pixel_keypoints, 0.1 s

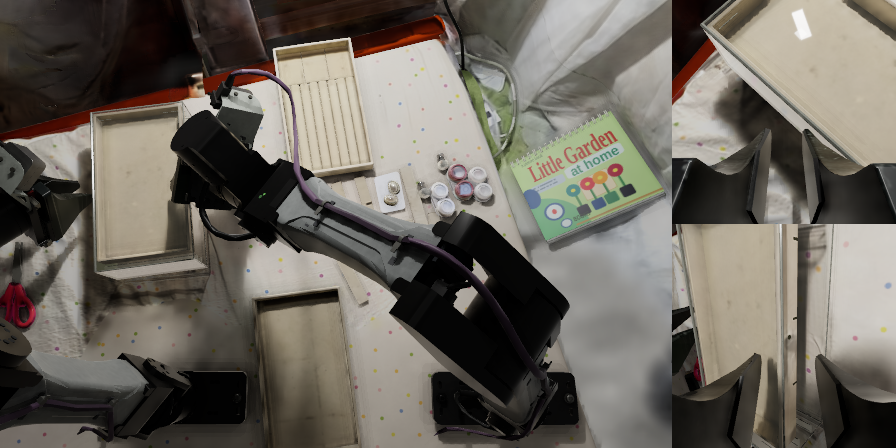R -204 -58 728, -58 -29 76, 78 5 62, 44. L -367 -46 727, 56 -56 61, 78 62 -14, 25. Camera 771, 0 -24 -97

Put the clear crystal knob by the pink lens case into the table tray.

R431461474368433481413437483 L148529470244470468219439474
